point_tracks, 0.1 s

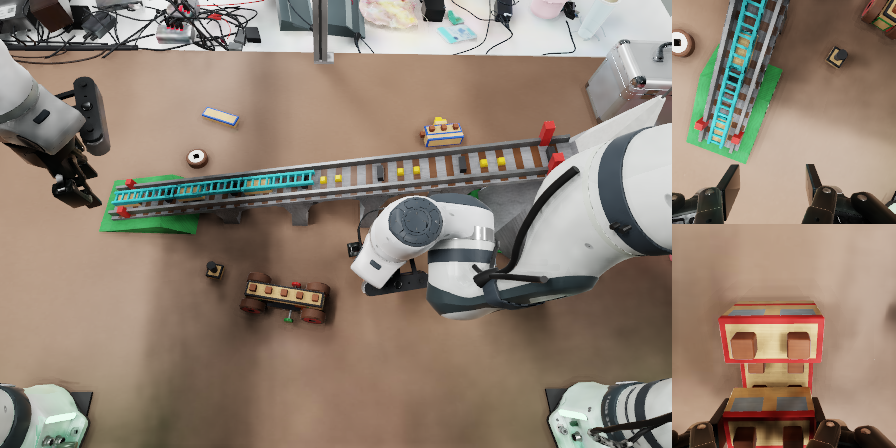R 88 58 876, -6 18 98, -99 14 -8, 64. L -420 -62 684, -2 44 90, 36 84 -41, 57. Camera 847, 3 -45 -89
0: (385.7, 243.2, 0.758)
1: (394.6, 247.6, 0.880)
2: (357.2, 253.2, 0.873)
10: (47.5, 144.4, 0.577)
11: (93.6, 206.5, 0.669)
12: (88.9, 170.4, 0.700)

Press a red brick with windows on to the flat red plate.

0: (384.5, 243.9, 0.762)
1: (383.8, 250.8, 0.881)
2: (364.3, 253.5, 0.877)
10: (47.5, 144.4, 0.577)
11: (93.6, 206.4, 0.669)
12: (88.8, 170.3, 0.700)
